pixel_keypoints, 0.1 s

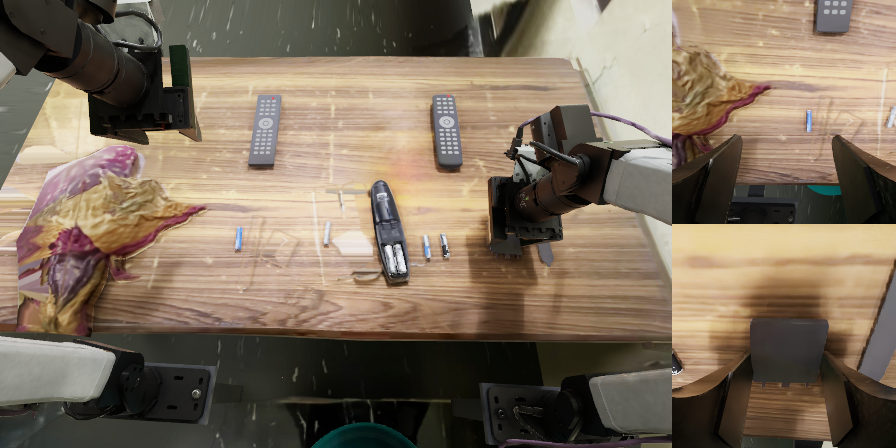R 296 24 619, -2 21 98, 100 4 1, 53. L -234 -128 497, 4 -3 100, 100 -4 -5, 74. Camera 594, -2 -44 -90

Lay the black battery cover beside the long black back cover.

R705505520659525518677525515 L282329506369371506306372503
